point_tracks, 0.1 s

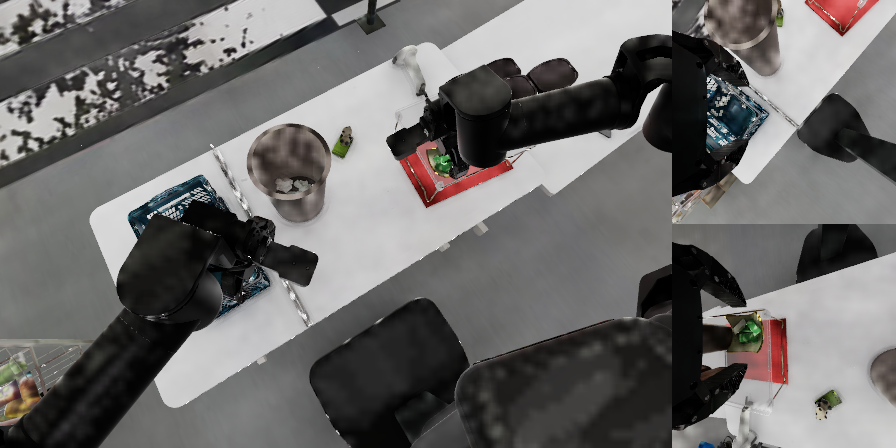R 256 -164 859, 20 20 96, -39 -88 26, 97. L -151 82 688, 0 30 95, -34 90 -29, 96. Camera 956, 0 -30 -95
0: (447.1, 134.3, 0.744)
1: (453.7, 176.6, 0.844)
2: (431.0, 136.3, 0.874)
10: (242.3, 251.9, 0.574)
11: (245.4, 294.8, 0.672)
12: (269.3, 238.9, 0.705)

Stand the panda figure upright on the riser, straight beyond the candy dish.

0: (439.0, 126.4, 0.740)
1: (437.7, 172.6, 0.842)
2: (419.8, 130.4, 0.870)
10: (242.4, 251.9, 0.574)
11: (245.3, 294.9, 0.672)
12: (269.4, 238.7, 0.705)
